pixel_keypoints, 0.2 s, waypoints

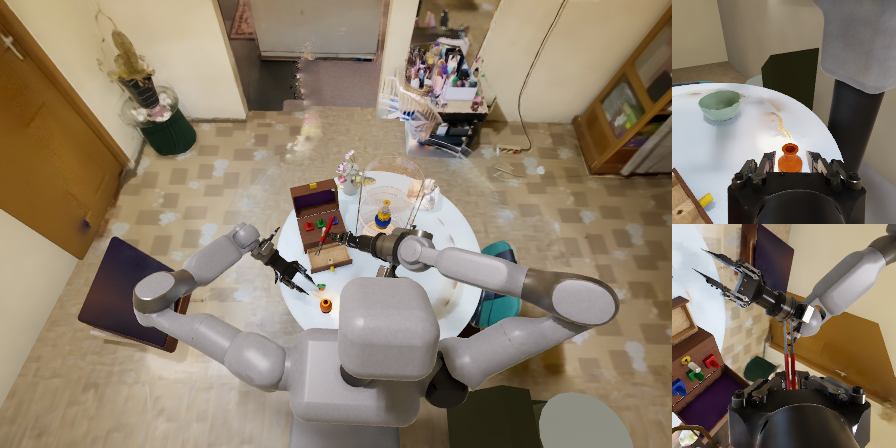R -25 35 1059, -78 -15 60, -56 -25 -79, 13. L -88 232 1242, 75 64 19, -53 74 -40, 39. Camera 1331, 0 -48 -88

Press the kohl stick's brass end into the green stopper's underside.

R527533504494525488490524493 L450566500470609499481585502
